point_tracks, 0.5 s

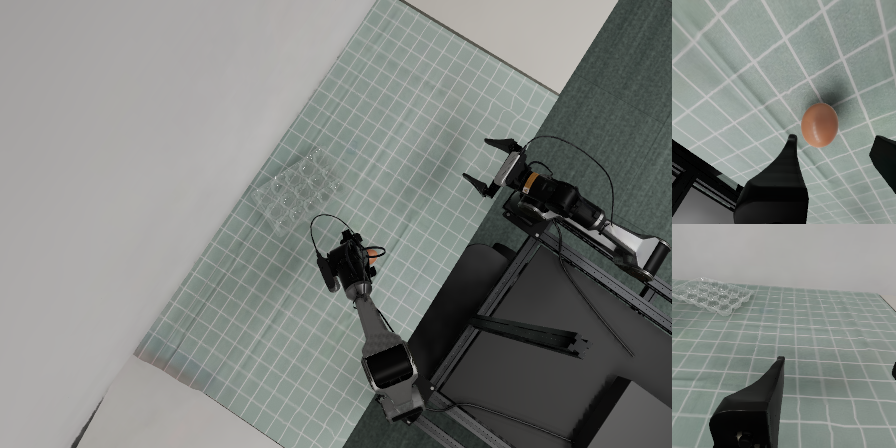R 354 -162 1379, -76 -46 45, 53 -85 4, 100. L 65 87 1417, 21 5 98, -39 -91 14, 63. Camera 1491, 0 -13 -99
0: (522.1, 179.6, 1.325)
1: (465.5, 179.4, 1.377)
2: (490.7, 139.0, 1.381)
10: (352.9, 258.1, 1.300)
11: (355.2, 243.0, 1.423)
12: (368.0, 272.8, 1.411)

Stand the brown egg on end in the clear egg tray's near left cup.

10: (355.2, 259.8, 1.336)
11: (357.7, 245.4, 1.458)
12: (369.9, 272.3, 1.448)
